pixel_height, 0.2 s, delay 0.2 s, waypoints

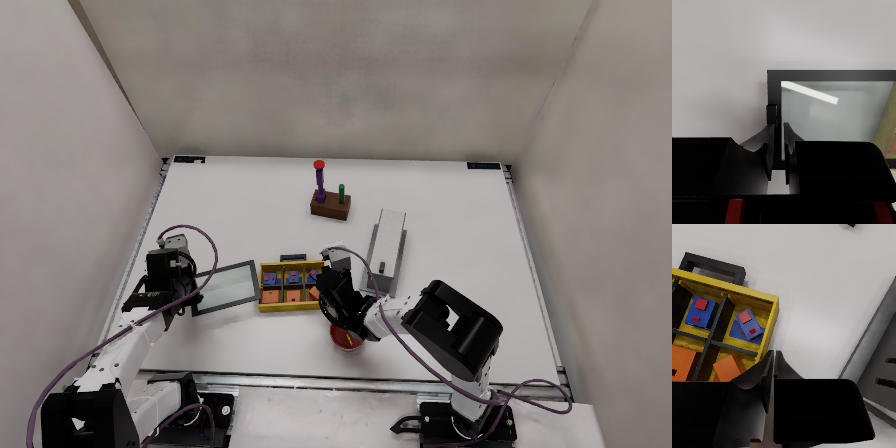R -21 929 446, -27 50 83, 95 0 31, 0. L -368 889 398, -18 77 62, 96 0 28, 10. Camera 968, -1 83 56, 100 1 0

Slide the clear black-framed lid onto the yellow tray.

R331281039500501500500 L190292074499500499490
